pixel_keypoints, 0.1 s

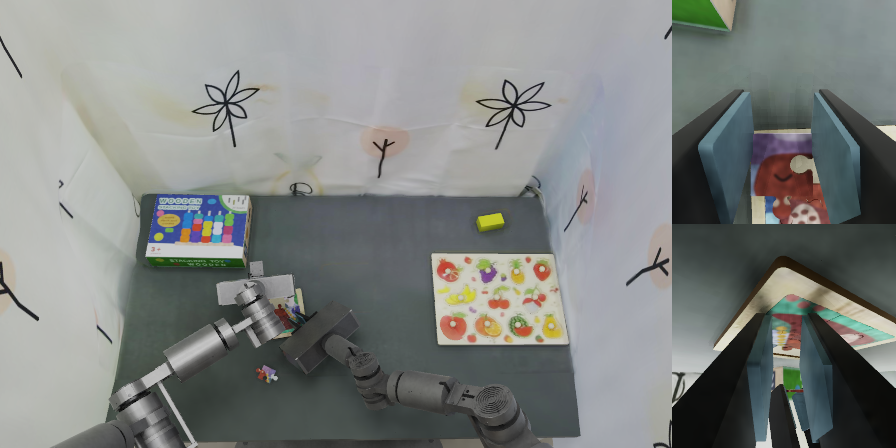R -85 216 1326, -48 -13 87, -73 60 -32, 13. L -166 138 1339, -4 4 100, 99 -13 5, 28. Camera 1295, -2 -47 -88

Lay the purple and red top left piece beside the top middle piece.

R487669500469636501455654499 L418604492433597492415599493
